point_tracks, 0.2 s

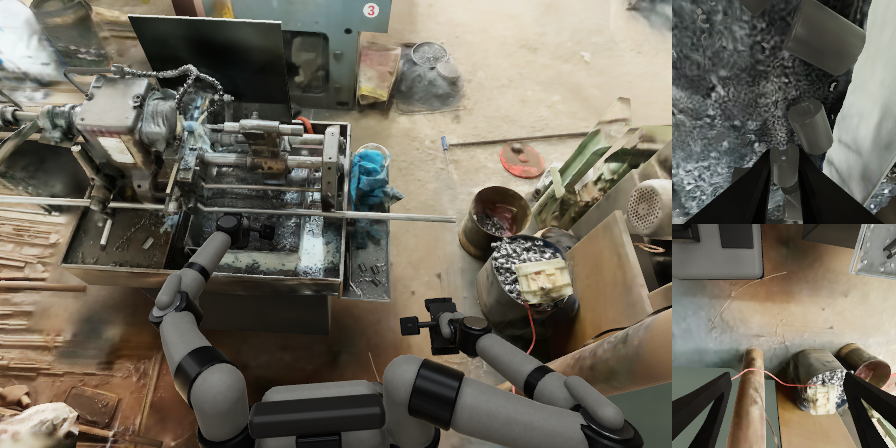R 255 271 1077, -7 36 93, -6 -93 36, 89. L -301 63 1308, -11 48 87, -1 87 -49, 20. Camera 1223, 0 -47 -88
0: (449.8, 322.4, 0.966)
1: (437.8, 350.9, 1.058)
2: (431.5, 307.9, 1.097)
10: (236.4, 225.7, 1.203)
11: (239.2, 249.8, 1.298)
12: (240.9, 238.3, 1.318)

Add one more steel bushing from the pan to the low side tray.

0: (449.7, 322.4, 0.966)
1: (437.7, 350.9, 1.058)
2: (431.5, 307.9, 1.097)
10: (234.2, 223.3, 1.188)
11: (237.6, 244.9, 1.288)
12: (238.4, 239.1, 1.297)
